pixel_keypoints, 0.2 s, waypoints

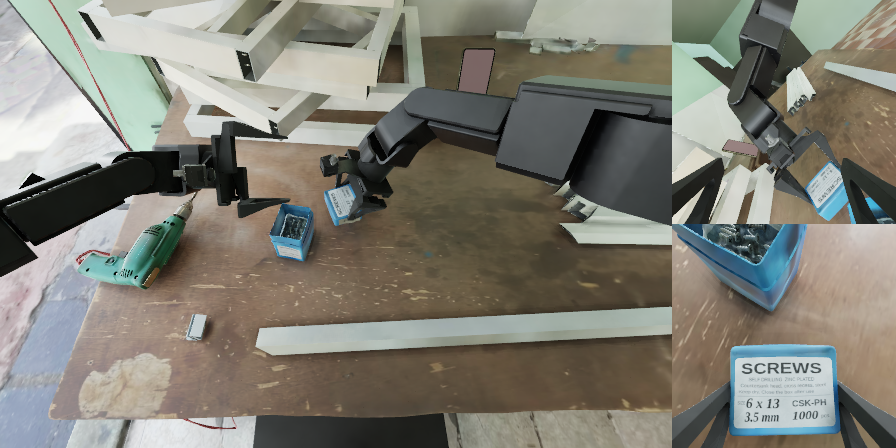R 21 -47 608, -47 56 68, -32 -83 46, 74. L -84 -83 458, 100 0 0, 0 97 25, 91. Base. Camera 560, -2 -51 -86

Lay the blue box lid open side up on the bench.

R551398473516481485507431473 L368420500447474501444361499 B500500500
